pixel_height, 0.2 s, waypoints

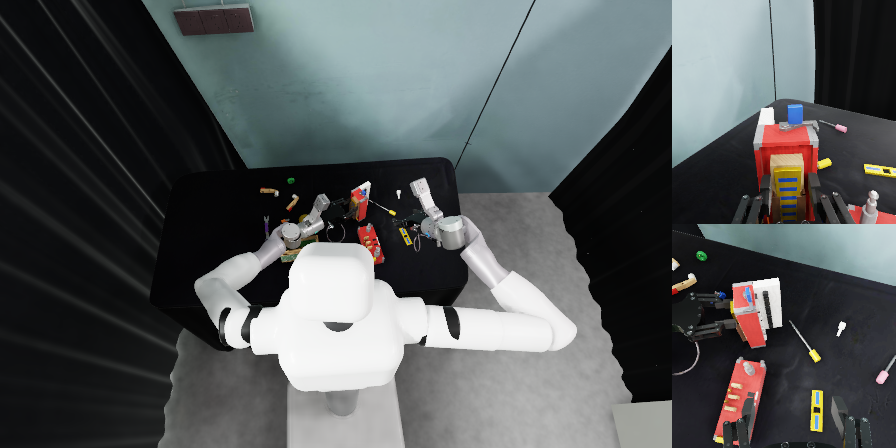R 234 1055 608, -31 72 62, 89 0 45, 72. L 58 1159 717, 82 13 56, 56 1 -83, 37. Camera 1278, 0 88 48, 100 0 0

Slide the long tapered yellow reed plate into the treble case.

R406217223500500500500 L351205122500500500503
